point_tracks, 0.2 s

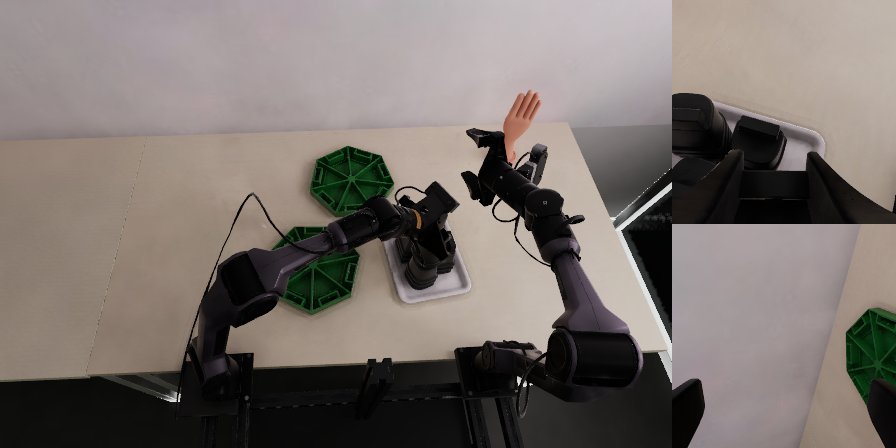R 288 -147 867, -34 -58 74, 10 76 64, 97. L 225 14 880, 65 12 75, 43 76 -50, 39. Camera 1010, -1 -50 -86
0: (508.0, 183.5, 0.778)
1: (474.6, 129.9, 0.829)
2: (468.3, 177.8, 0.905)
10: (411.9, 223.8, 0.790)
11: (448.0, 241.3, 0.865)
12: (432.8, 220.4, 0.894)

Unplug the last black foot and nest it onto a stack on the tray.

0: (508.1, 183.5, 0.778)
1: (474.6, 129.8, 0.829)
2: (468.3, 177.9, 0.905)
10: (413.5, 227.1, 0.797)
11: (447.6, 241.0, 0.876)
12: (436.0, 223.7, 0.898)
